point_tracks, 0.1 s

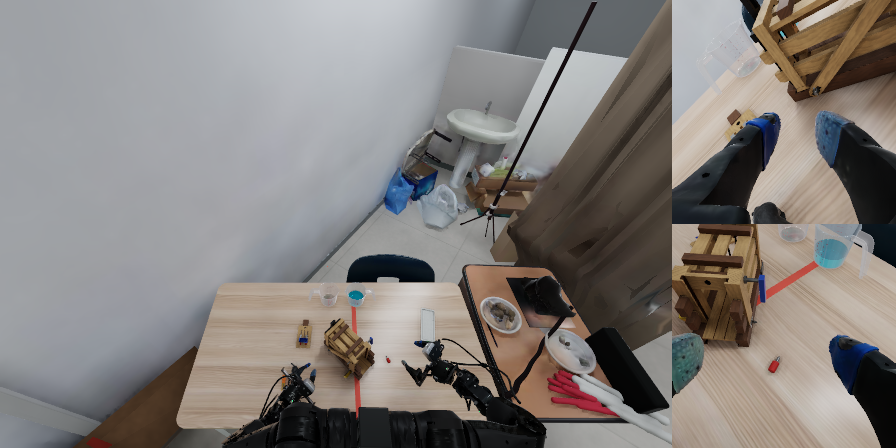R 261 454 999, -68 -16 72, 67 -53 52, 79. L -90 535 1052, 51 -45 74, 66 75 0, 23. Camera 1221, 1 -71 -71
0: (441.9, 370.3, 0.914)
1: (402.1, 363.4, 0.974)
2: (417.0, 342.0, 1.025)
10: (291.5, 396.4, 0.964)
11: (315.5, 372.0, 1.052)
12: (307.9, 363.2, 1.052)

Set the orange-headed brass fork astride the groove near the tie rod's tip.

0: (457.2, 385.9, 0.903)
1: (415.2, 376.0, 0.953)
2: (429.6, 353.2, 1.006)
10: (284.1, 396.7, 0.947)
11: (305.8, 373.3, 1.049)
12: (297.2, 365.2, 1.053)
